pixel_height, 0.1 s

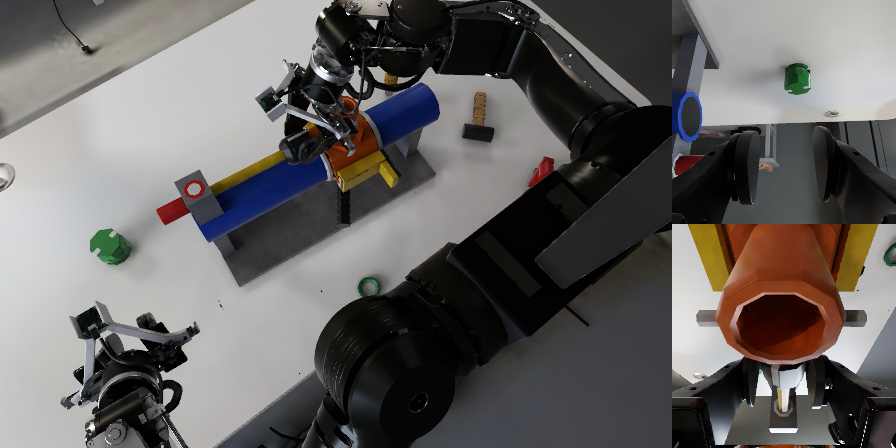R -56 626 381, -44 86 -26, 52 1 -86, 44. L -266 630 100, -37 71 60, -85 0 -52, 38. Camera 852, 0 93 37, 100 0 0

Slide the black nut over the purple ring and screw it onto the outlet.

R301145226500499500490 L133332222500500500501
